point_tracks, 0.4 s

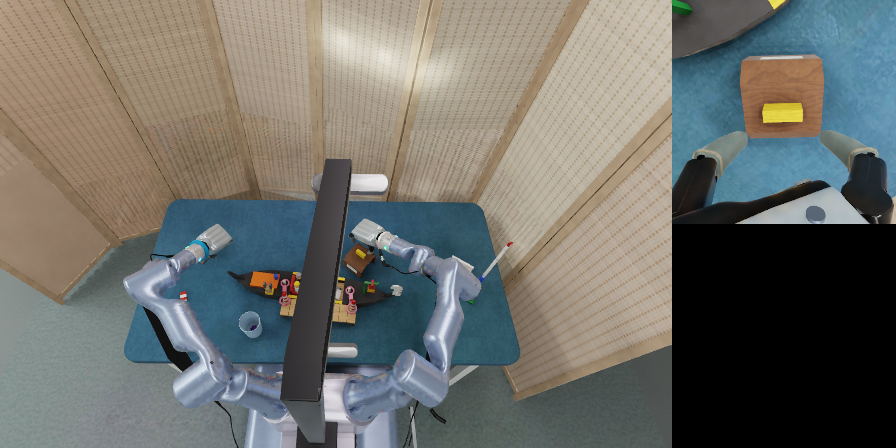R 95 83 1377, -2 55 83, -74 -57 35, 57, tips 4 61 133, 5 139 141, -7 87 84, -25 86 81, -44 91 80. L -424 97 1354, -21 46 86, 58 -65 49, 35, tips -1 65 136, 1 123 144, 11 83 87, 29 83 82, 48 89 80. Camera 1333, 2 -55 -83
0: (364.5, 229.0, 1.277)
1: (369.9, 252.7, 1.364)
2: (353.8, 240.4, 1.391)
3: (0.004, 0.061, 0.133)
4: (0.005, 0.139, 0.141)
5: (-0.007, 0.087, 0.084)
6: (-0.025, 0.086, 0.081)
7: (-0.044, 0.091, 0.080)
10: (217.4, 236.3, 1.251)
11: (225.1, 245.5, 1.368)
12: (214.0, 255.8, 1.341)
13: (-0.001, 0.065, 0.136)
14: (0.001, 0.123, 0.144)
15: (0.011, 0.083, 0.087)
16: (0.029, 0.083, 0.082)
17: (0.048, 0.089, 0.080)

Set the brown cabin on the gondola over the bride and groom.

0: (364.6, 228.9, 1.277)
1: (370.6, 253.1, 1.363)
2: (353.3, 239.8, 1.392)
4: (0.005, 0.138, 0.141)
10: (202.2, 227.3, 1.256)
11: (210.0, 236.1, 1.375)
12: (200.2, 249.1, 1.343)
13: (-0.001, 0.066, 0.136)
